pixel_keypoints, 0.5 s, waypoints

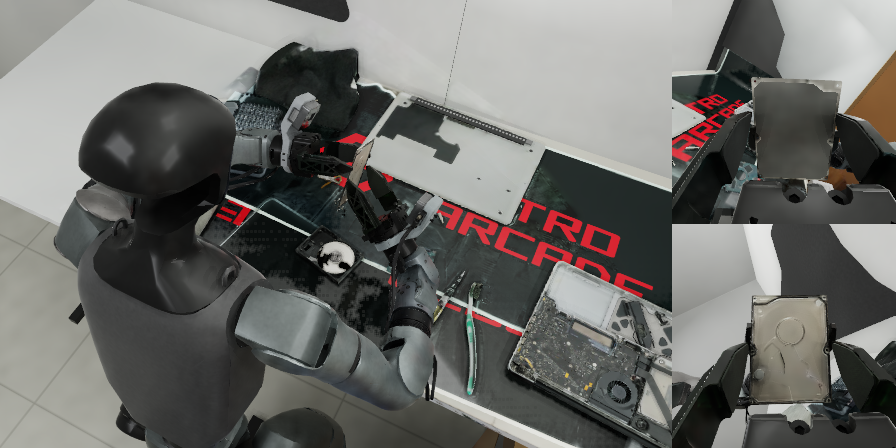R 37 -66 867, -50 -86 -11, 39 -34 86, 71. L 27 -92 861, 92 17 -36, -40 34 -85, 71. Camera 864, 0 -57 -82

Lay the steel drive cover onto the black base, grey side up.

R564537502512449496536421507 L447393499507419503528398495
